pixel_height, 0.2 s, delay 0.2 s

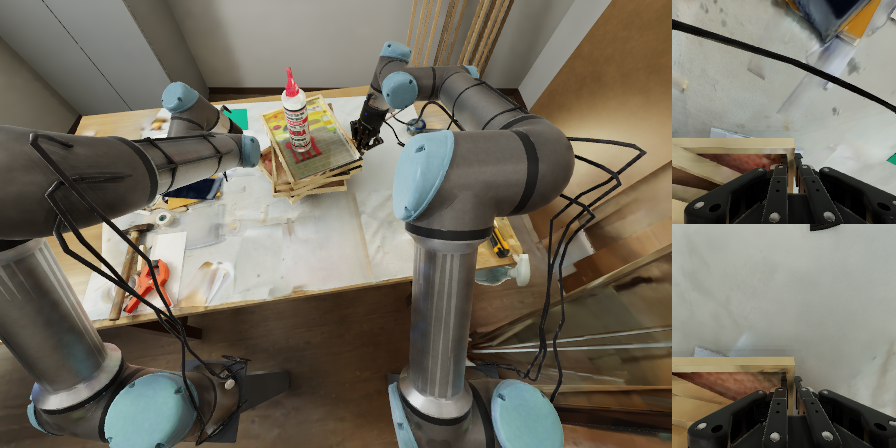R 72 696 640, -26 94 -22, 66 1 -75, 10. L -274 696 635, 32 91 27, -65 0 76, 10. Camera 761, -1 88 47, 100 1 0

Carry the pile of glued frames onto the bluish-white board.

R354156030499500500490 L256157034500500500490
